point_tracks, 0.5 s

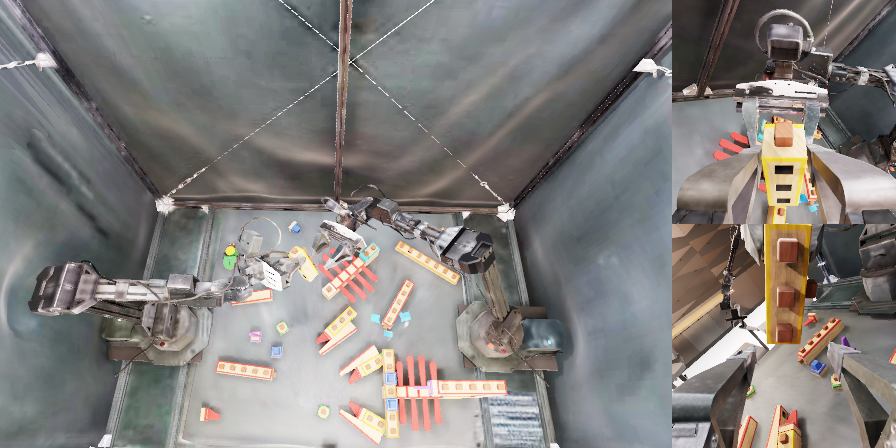R -44 96 1059, -65 67 -36, -67 -29 68, 54. L -97 83 994, 74 -34 58, 66 25 -70, 31. Camera 1235, 2 -43 -90
0: (348.5, 229.8, 1.102)
1: (328.7, 265.1, 1.034)
2: (311.0, 255.4, 1.084)
10: (256.2, 277.1, 0.925)
11: (303.5, 260.3, 0.976)
12: (291.3, 253.9, 1.012)

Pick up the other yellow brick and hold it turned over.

0: (347.5, 232.2, 1.104)
1: (327.8, 267.4, 1.035)
2: (310.1, 257.8, 1.086)
10: (258.2, 277.7, 0.933)
11: (301.0, 259.0, 0.997)
12: (296.1, 256.3, 1.010)
